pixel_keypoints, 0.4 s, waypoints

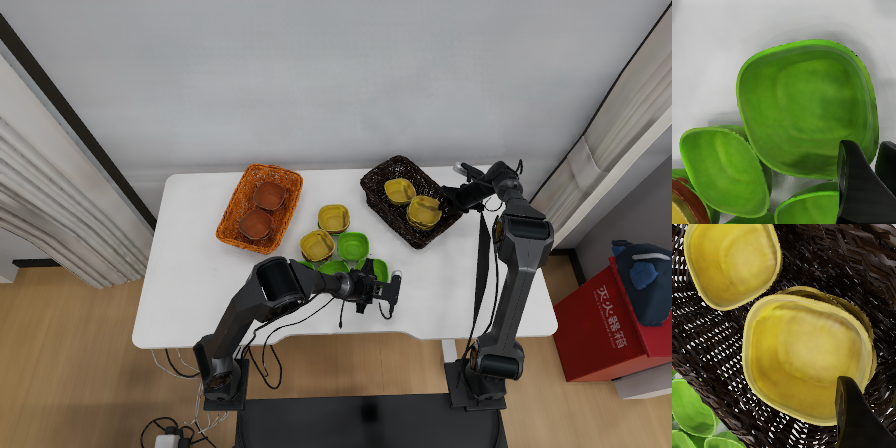R 325 -48 1217, -41 31 86, 89 36 29, 24. L 86 171 1158, 12 12 99, -19 98 -9, 15. Camera 1152, -1 -50 -87

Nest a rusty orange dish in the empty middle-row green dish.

R637453500602471499616481501 L493540407494557416494533419
